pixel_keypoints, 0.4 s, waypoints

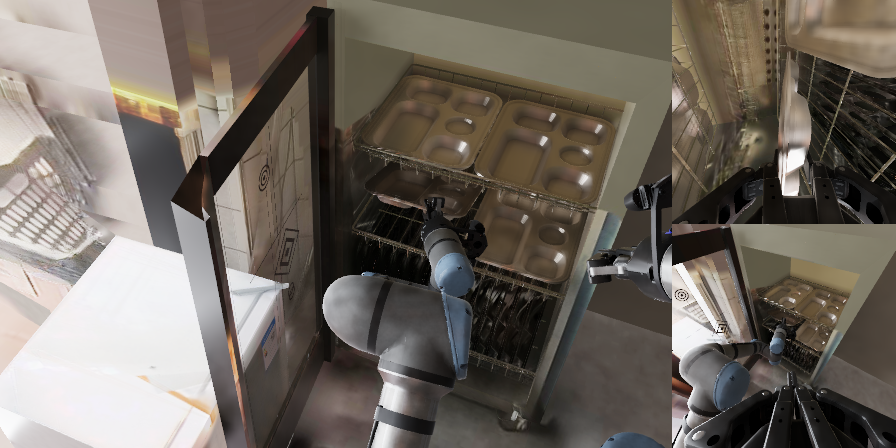R 338 43 838, -12 -2 99, 98 -16 12, 0. L 219 -36 1587, -5 -46 89, -8 89 45, 32. Camera 1179, 0 -72 -69

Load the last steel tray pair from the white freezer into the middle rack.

R826560500763552501774549500 L599512502588502506593455499
